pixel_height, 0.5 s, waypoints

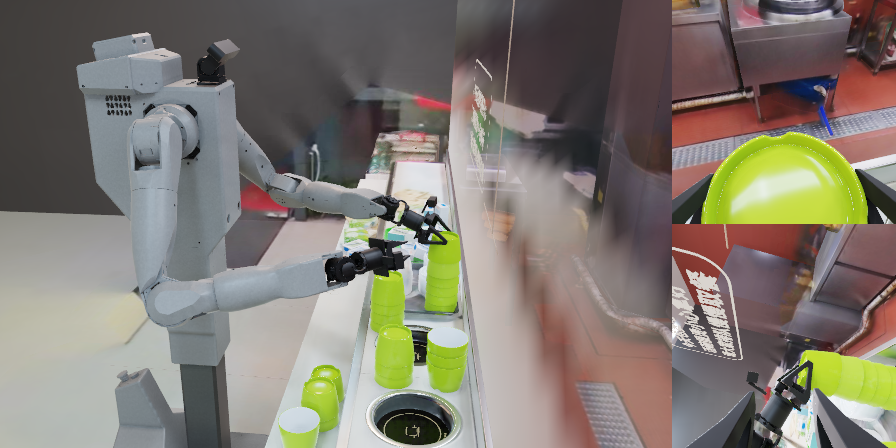R 187 653 1588, 85 -4 53, 16 97 -19, 36. L 354 731 1884, 88 36 -31, -34 3 -94, 84. Base. Camera 989, 0 34 94, 100 0 0

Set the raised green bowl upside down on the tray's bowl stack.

R404249336500500500501 L446240246500500500494 B500500500
